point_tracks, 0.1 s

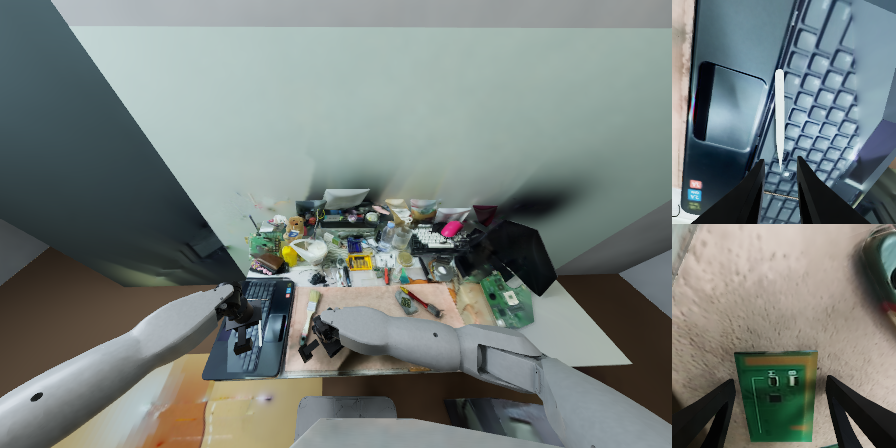R -25 421 683, -1 69 73, -60 -58 54, 66. L -284 340 646, 0 70 72, -95 22 -21, 24. Base. Camera 801, 0 -69 -72
0: (328.5, 330.8, 0.595)
1: (336.4, 351.2, 0.659)
2: (322.5, 329.3, 0.706)
10: (240.4, 310.3, 0.560)
11: (246.6, 325.2, 0.641)
12: (259.9, 321.0, 0.650)
base: (0.000, 0.000, 0.000)

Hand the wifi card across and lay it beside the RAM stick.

0: (329.2, 330.9, 0.579)
1: (337.4, 352.7, 0.640)
2: (323.3, 330.6, 0.688)
10: (240.4, 310.3, 0.560)
11: (246.6, 325.3, 0.641)
12: (259.9, 321.0, 0.650)
